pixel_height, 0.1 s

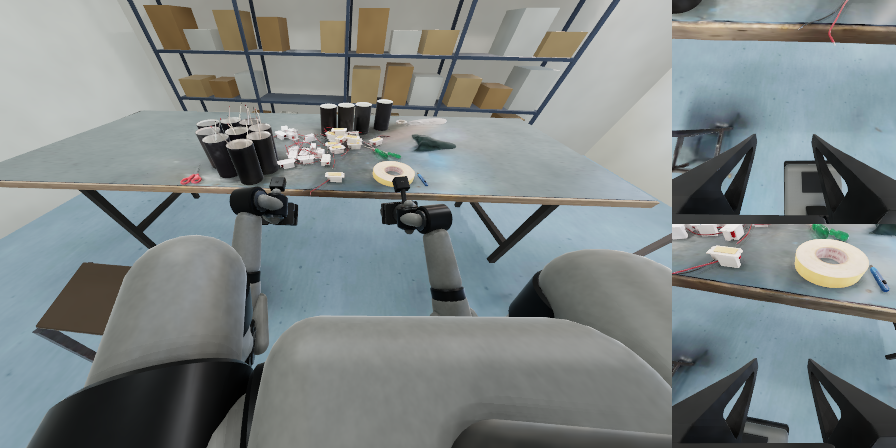R 195 445 494, -11 61 78, 99 -1 15, 60. L -173 451 465, 1 79 61, 100 0 -2, 67. Base. Camera 497, 0 72 69, 100 -1 0

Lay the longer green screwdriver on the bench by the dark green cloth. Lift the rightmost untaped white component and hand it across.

R390208066499500500501 L284215060499500500501 B500500500
